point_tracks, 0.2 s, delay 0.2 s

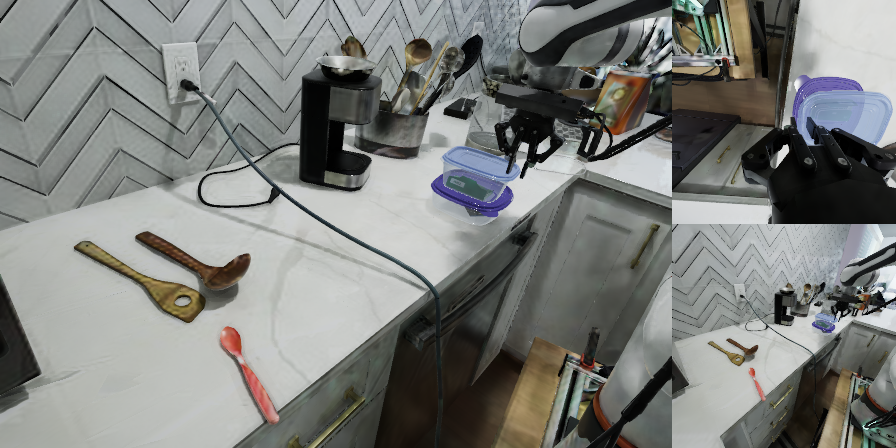R 377 -113 881, -8 85 53, -80 -37 48, 25. Camera 471, 7 -85 -53
0: (535.7, 113.2, 0.818)
1: (527.9, 173.3, 0.870)
2: (506.3, 166.7, 0.891)

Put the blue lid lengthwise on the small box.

0: (537.2, 103.4, 0.805)
1: (529.6, 165.0, 0.857)
2: (507.5, 158.6, 0.879)
